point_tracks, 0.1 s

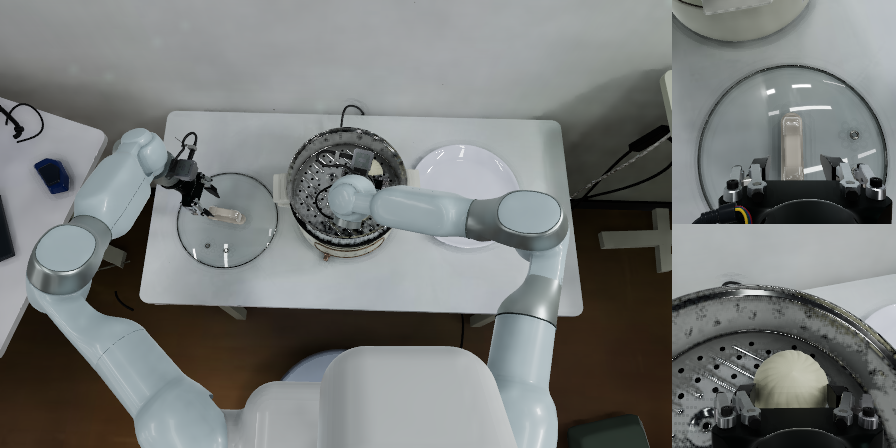R 82 -131 1293, 17 -26 95, 96 26 -10, 71. L -320 -48 1322, 30 36 88, -19 93 -31, 55. Camera 1345, -1 -32 -95
0: (362.3, 181.8, 1.178)
1: (350.7, 168.8, 1.297)
2: (384.9, 177.6, 1.288)
10: (188.6, 186.3, 1.216)
11: (210.4, 218.9, 1.310)
12: (218.0, 192.7, 1.334)

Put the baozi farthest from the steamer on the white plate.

0: (362.9, 177.0, 1.153)
1: (351.5, 164.3, 1.271)
2: (385.4, 173.1, 1.263)
10: (188.6, 186.3, 1.216)
11: (210.4, 218.9, 1.310)
12: (217.9, 192.6, 1.334)
